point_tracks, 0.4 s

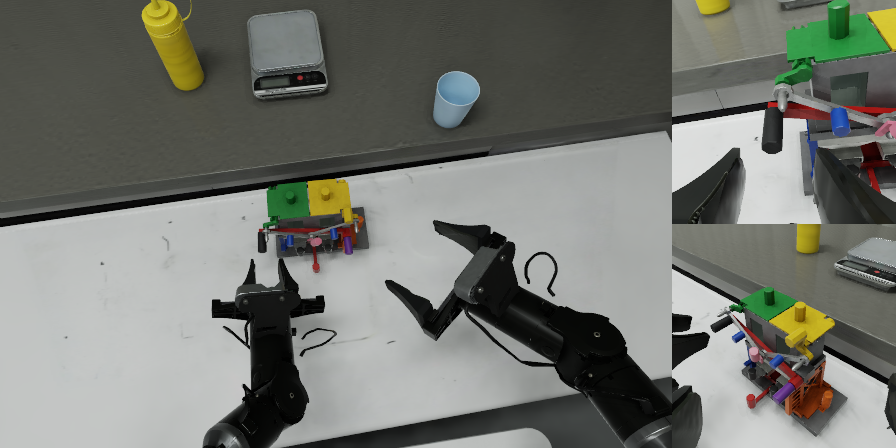R 112 45 586, -71 -41 56, 64 -71 30, 98. L -107 71 678, -15 -70 70, 98 0 21, 35. Camera 794, 0 -38 -92
0: (502.3, 303.9, 0.518)
1: (392.5, 290.8, 0.569)
2: (444.2, 226.5, 0.604)
10: (271.3, 337.7, 0.595)
11: (285.1, 269.1, 0.684)
12: (249.3, 270.0, 0.672)

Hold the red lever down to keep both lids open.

0: (502.3, 303.9, 0.518)
1: (392.3, 291.1, 0.569)
2: (444.4, 226.3, 0.604)
10: (270.4, 337.8, 0.596)
11: (284.3, 269.3, 0.686)
12: (247.9, 270.3, 0.674)
